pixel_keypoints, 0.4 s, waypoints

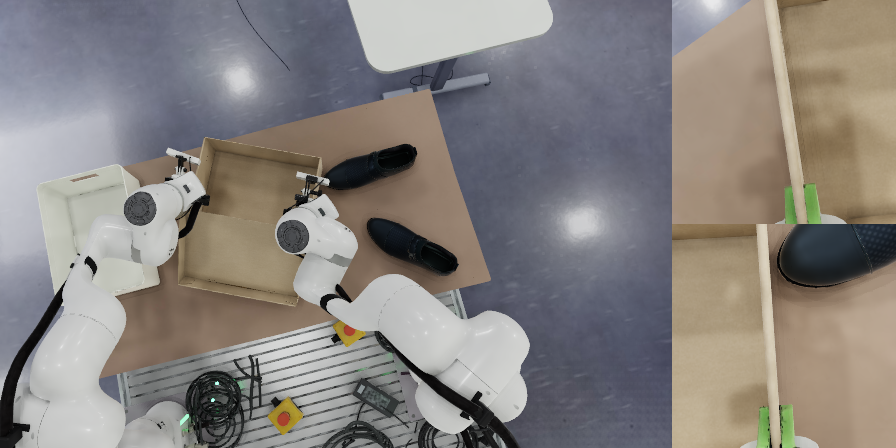R -70 -26 1360, 5 -15 99, 98 17 -3, 7. L -386 -82 1370, 5 -15 99, 98 18 -2, 7. Camera 1445, 0 -16 -99

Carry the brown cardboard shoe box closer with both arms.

R469490458470480462477482462 L338455458359450462351448462
